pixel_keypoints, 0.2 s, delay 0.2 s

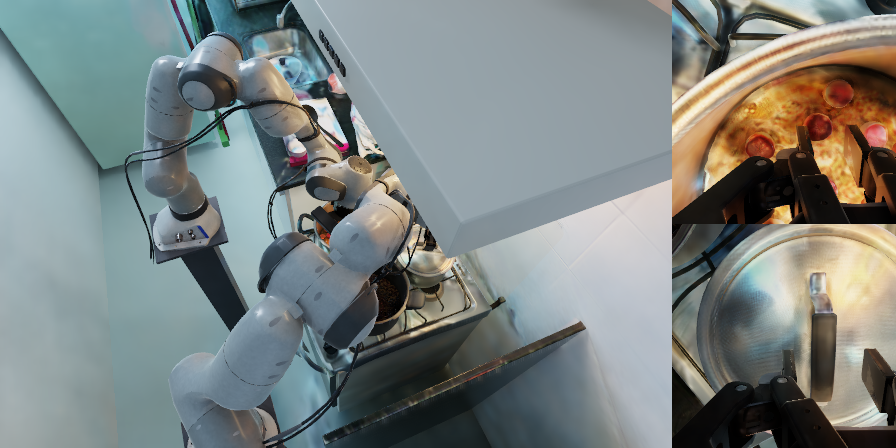R 269 50 1216, 1 56 83, 20 -81 54, 45. L 9 68 1343, -16 66 73, -65 -63 42, 25. Camera 1223, -1 -56 -83

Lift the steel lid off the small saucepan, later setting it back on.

R598494507590541506591514506 L508497502497525505508542502
